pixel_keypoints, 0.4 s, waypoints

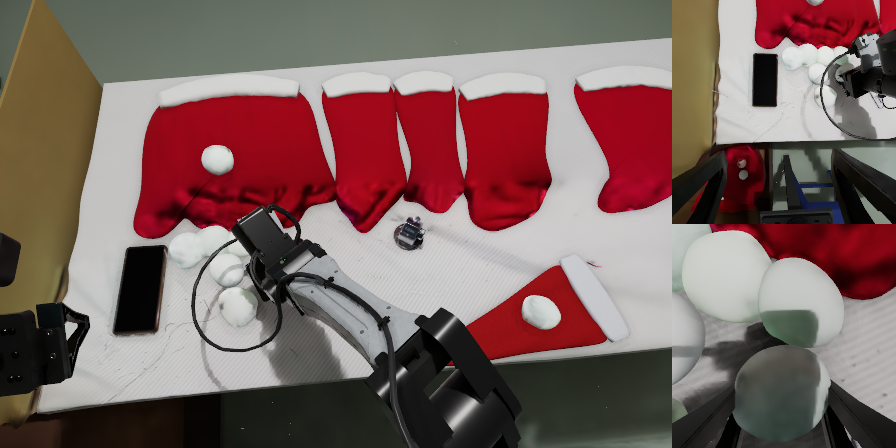R -104 78 777, -22 6 97, 86 -45 22, 54. L -298 105 429, -3 -4 100, 99 -11 2, 80. Camera 748, -1 -45 -89

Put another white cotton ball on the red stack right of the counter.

R473519375443534395481507395 L116726501254648501154666501
